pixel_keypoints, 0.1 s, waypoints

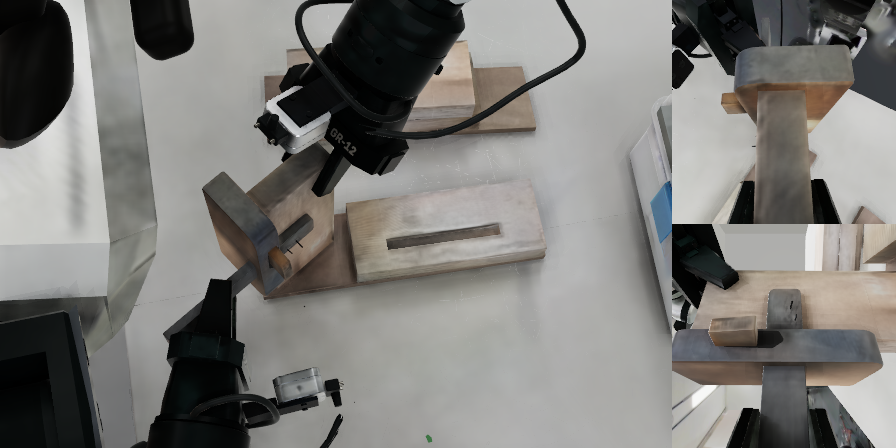R -107 71 894, 10 -92 38, 0 38 92, 29. L -20 -53 881, -47 69 55, -68 -68 28, 28. Camera 988, 0 -38 -93

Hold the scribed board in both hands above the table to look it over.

R367814522386616530390633513 L542257501465396498490432502
